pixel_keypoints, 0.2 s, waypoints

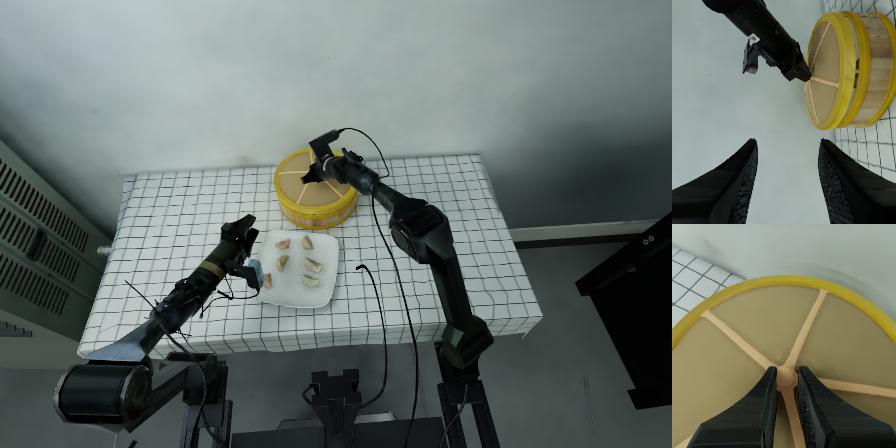R -61 -160 1042, -39 -11 92, 83 -47 29, 15. L -203 6 835, 44 -68 59, -4 64 77, 41. Camera 916, -2 -55 -83

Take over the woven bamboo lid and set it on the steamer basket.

R495421508477426510483422505 L384559500418516503414489496
